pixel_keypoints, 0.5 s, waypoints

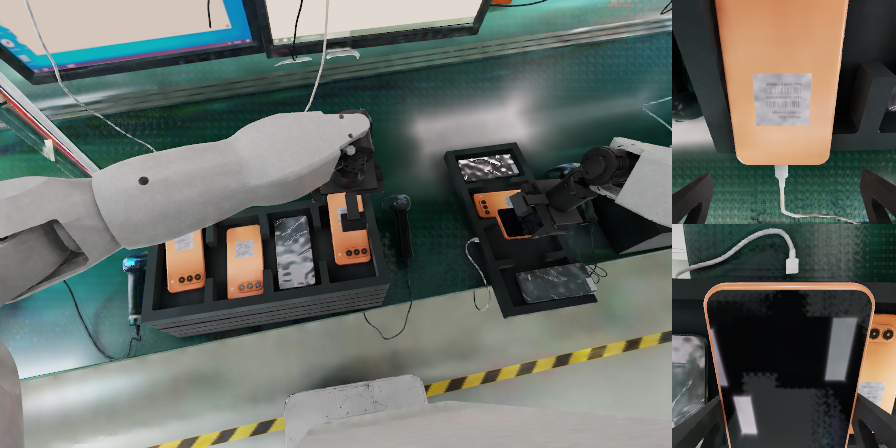R 440 -8 758, -17 44 88, -17 -89 42, 75. L 18 -66 684, -2 27 96, -99 11 -6, 89. Base. Head -9 63. Camera 803, -1 -45 -89

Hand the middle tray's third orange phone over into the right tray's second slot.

R724470560694524563685494541 L512414502481457501535447502 B500500500
